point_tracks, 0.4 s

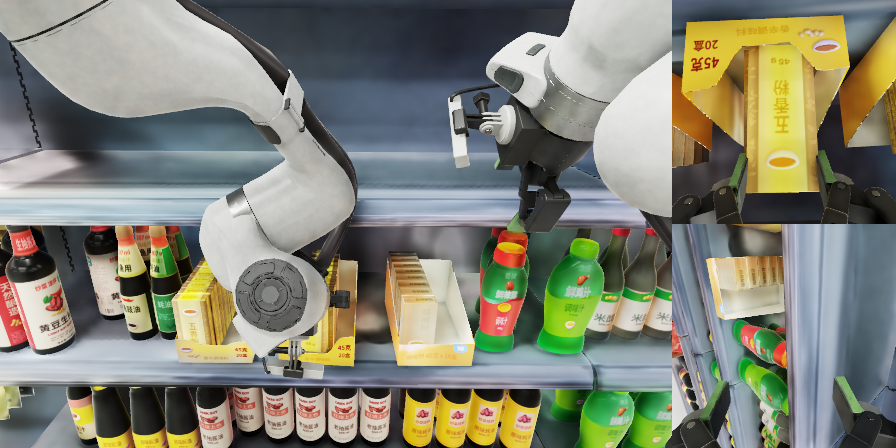R 231 -35 539, 1 47 88, 2 -88 47, 86. L -44 131 715, 5 19 98, -100 -4 6, 56. Camera 520, 0 -93 -37
0: (550.1, 138.6, 0.433)
1: (516.5, 232.8, 0.514)
2: (501.7, 165.6, 0.564)
10: (302.1, 297.2, 0.598)
11: (290.0, 296.9, 0.718)
12: (332.6, 299.1, 0.713)

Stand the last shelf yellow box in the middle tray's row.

10: (306.7, 304.9, 0.609)
11: (299.5, 303.1, 0.730)
12: (334.1, 304.5, 0.724)
